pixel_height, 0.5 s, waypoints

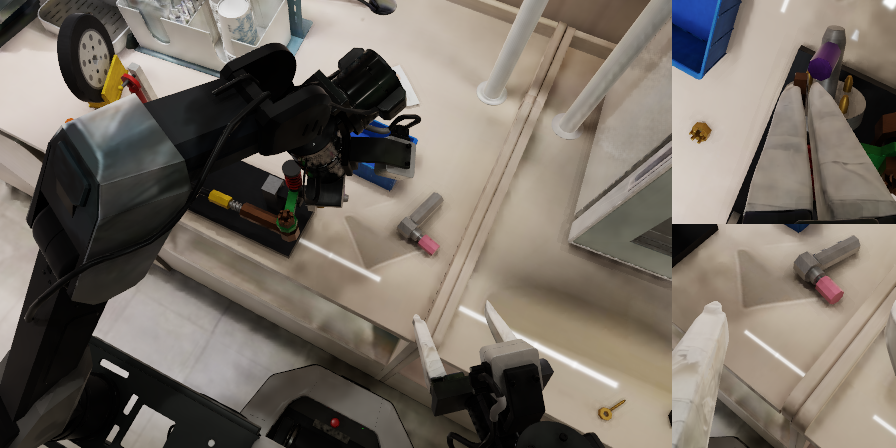R 135 517 103, -19 37 91, 98 0 21, 70. L 0 542 304, 13 95 28, -8 29 -95, 6. Camera 695, 0 92 39, 100 0 0

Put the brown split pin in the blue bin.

R455318178500500500501 L352117100520438471494
